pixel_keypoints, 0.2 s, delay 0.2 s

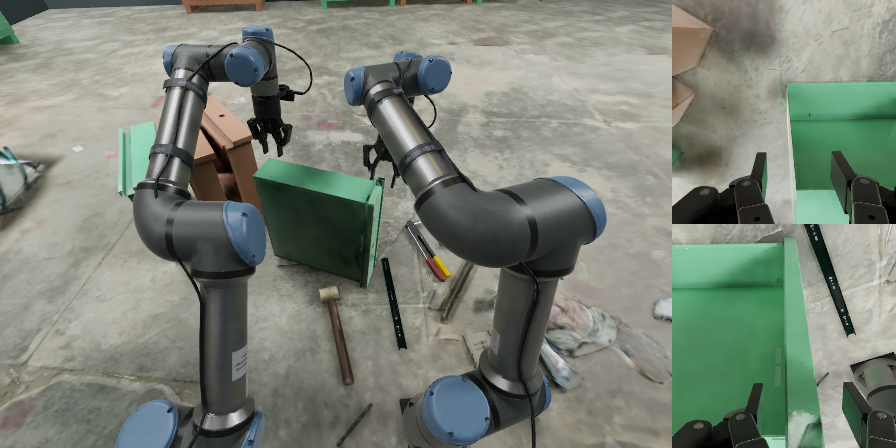R 129 -116 845, -15 93 33, 93 25 -27, 55. L -193 -223 924, -2 76 65, 93 25 -27, 45. Camera 912, -1 -68 -74

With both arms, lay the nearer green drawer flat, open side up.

R555377503531437502560447500 L433342514446401512430396509
